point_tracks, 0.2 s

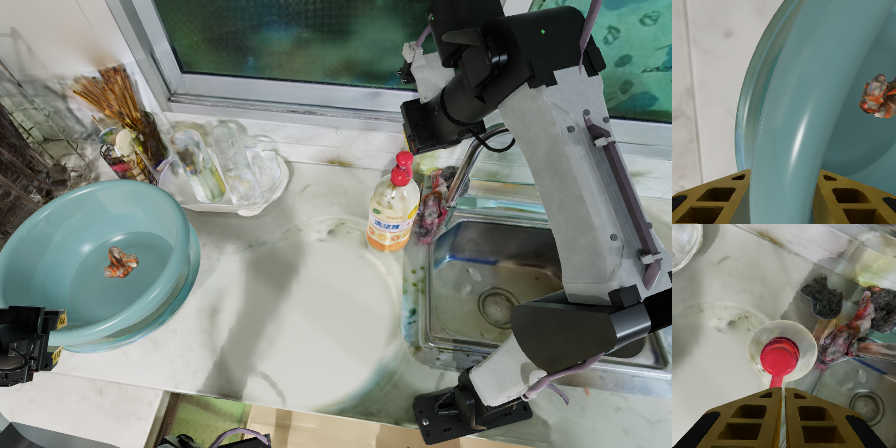R 126 -129 543, -16 8 98, 95 -27 17, 0. L -434 172 552, -8 15 99, 5 -99 15, 25. Camera 713, 0 -54 -84
0: (458.0, 107.1, 0.425)
1: (413.2, 140.7, 0.541)
2: (425.1, 137.7, 0.545)
10: (-13.8, 351.0, 0.433)
11: (57.7, 320.2, 0.555)
12: (52.9, 350.6, 0.548)

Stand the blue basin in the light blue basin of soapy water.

10: (-5.1, 353.9, 0.439)
11: (62.6, 329.8, 0.559)
12: (60.5, 343.0, 0.556)
